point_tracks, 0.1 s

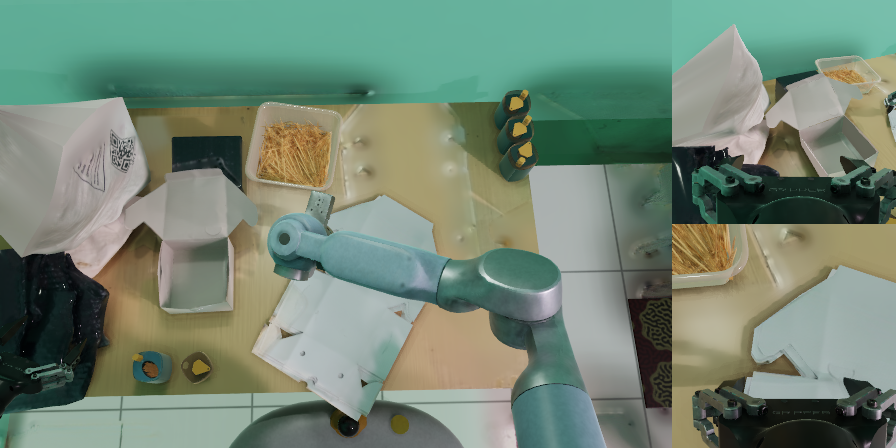R 6 44 1242, 22 6 97, 94 25 -23, 104. L -447 164 950, 26 -55 80, 94 33 -8, 104. Camera 1208, 0 -29 -96
0: (324.9, 243.7, 1.125)
1: (311.2, 237.6, 1.256)
2: (366.7, 252.9, 1.228)
10: (4.4, 383.2, 0.854)
11: (92.3, 339.7, 0.944)
12: (22.8, 313.2, 0.955)

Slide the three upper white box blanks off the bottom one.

0: (335.0, 242.5, 1.126)
1: (322.3, 235.3, 1.257)
2: (376.2, 255.5, 1.226)
